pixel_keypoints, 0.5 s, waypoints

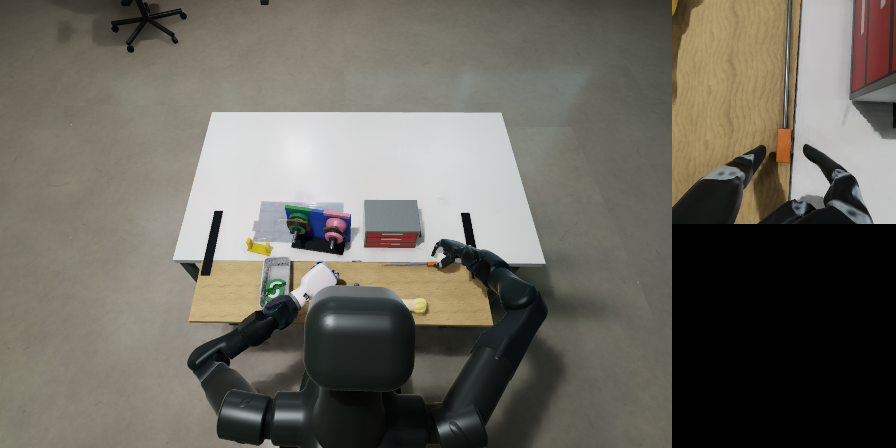R 338 124 1361, -37 57 74, -5 -80 60, 32, tips 8 89 174, 9 141 188, -5 90 119, -23 94 124, -42 95 121. L -31 164 1261, -1 -21 98, 89 -44 -9, 38, tips -14 106 165, -14 169 173, 1 110 113, 22 112 112, 38 116 113. Camera 1257, -1 -53 -85

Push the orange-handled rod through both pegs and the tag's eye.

R618527501599562503597547499t500500500i500501500l500500500 L484591531488556519482557517t500500500i500501500l500500500
